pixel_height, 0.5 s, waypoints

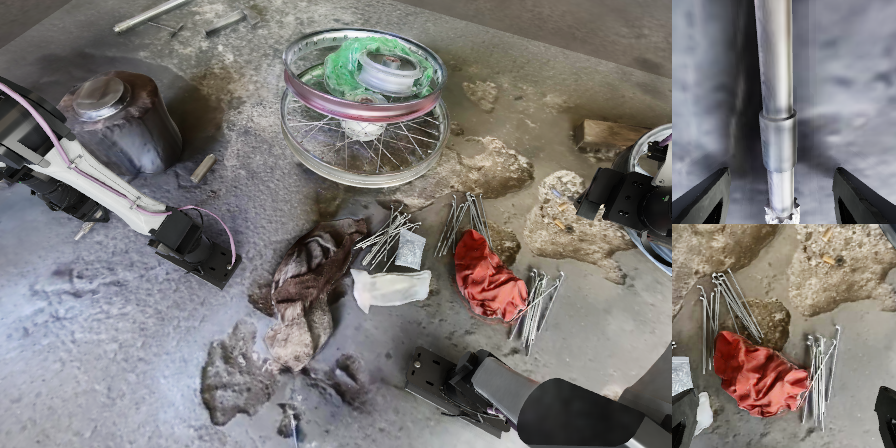R 409 403 211, 21 89 41, 90 -1 -45, 90. L -617 710 370, 2 100 -2, 91 -3 -41, 53. Camera 714, 0 90 44, 100 0 0

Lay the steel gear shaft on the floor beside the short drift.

R615214311 L091211021501499501447
